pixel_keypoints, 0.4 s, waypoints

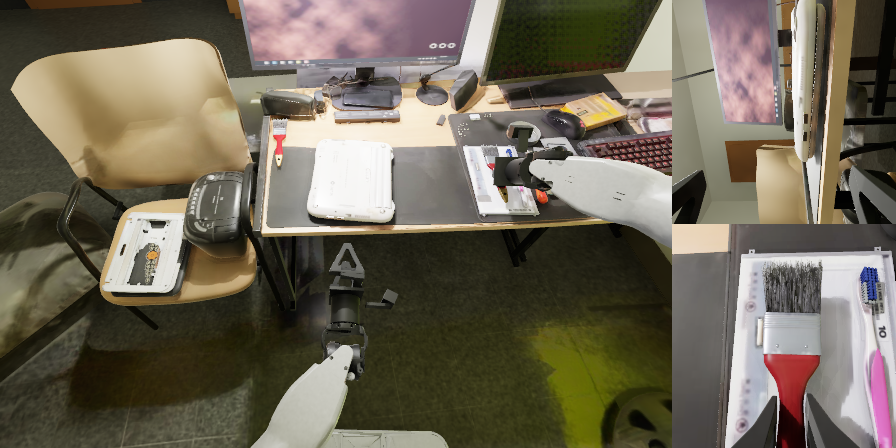R 413 -129 841, 1 -11 99, 100 3 -1, 18. L 23 73 718, 4 -86 51, -4 51 86, 89. Base. Camera 686, -1 -54 -84

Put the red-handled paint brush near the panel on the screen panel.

R690418525660420521668420521 L509633500509566504512532496 B500500500
